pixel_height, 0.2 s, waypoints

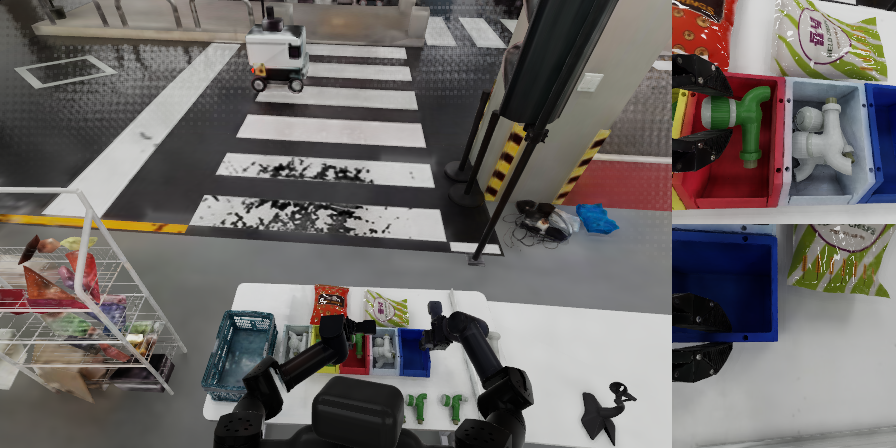R 387 1319 586, 1 98 18, 100 0 -5, 10. L 74 1297 610, 21 95 24, 1 24 -97, 40. Camera 1386, 1 72 70, 100 -1 0

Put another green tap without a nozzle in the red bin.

R426347067500500500490 L349343057498499500484
